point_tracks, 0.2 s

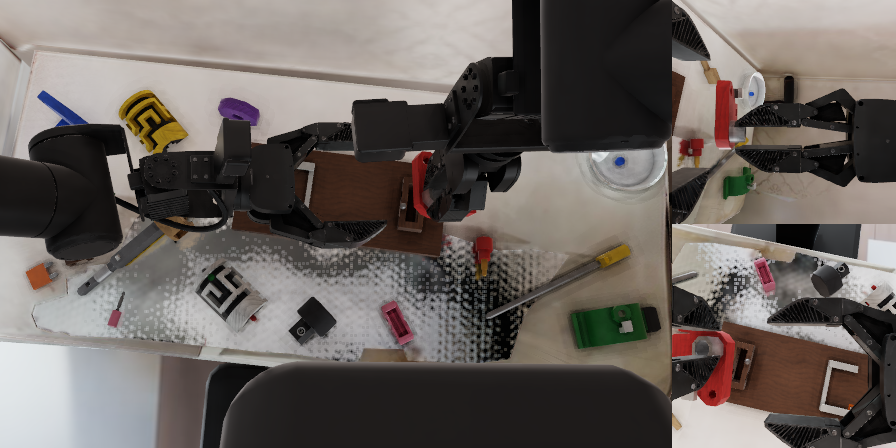R 112 -35 737, -13 30 94, -8 -95 29, 24. L 57 -45 761, 98 -2 19, 7 96 -28, 93. Camera 855, 0 -21 -98
0: (473.8, 147.2, 0.624)
1: (440.4, 210.8, 0.731)
2: (435.4, 173.1, 0.743)
10: (280.7, 184.9, 0.738)
11: (391.3, 232.5, 0.745)
12: (382.1, 138.3, 0.777)

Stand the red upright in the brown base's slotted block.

0: (474.0, 147.6, 0.624)
1: (439.2, 200.7, 0.734)
2: (436.9, 183.5, 0.740)
10: (287.6, 186.8, 0.741)
11: (398.7, 232.5, 0.745)
12: (388.6, 139.1, 0.777)
